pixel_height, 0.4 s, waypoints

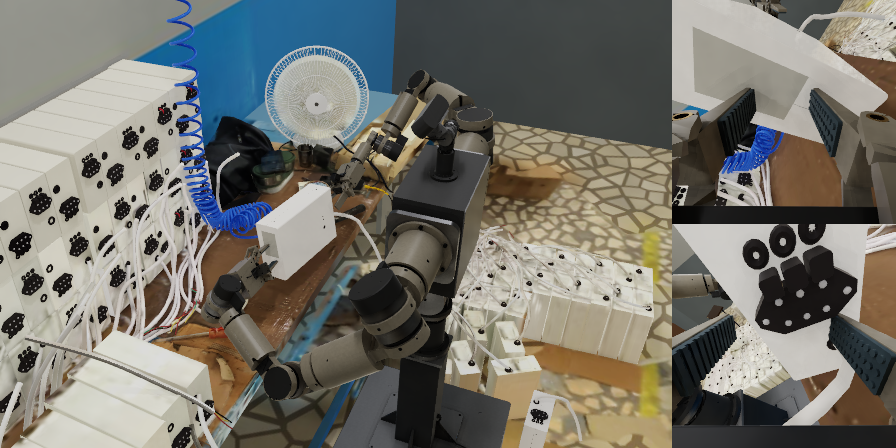R -24 1132 1738, -45 35 -82, -67 48 57, 71. L -188 1142 1512, 35 14 92, 43 86 -30, 44. Camera 1290, 0 56 83, 100 0 0

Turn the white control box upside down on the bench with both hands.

R323206166483511468495 L274255154484495461499
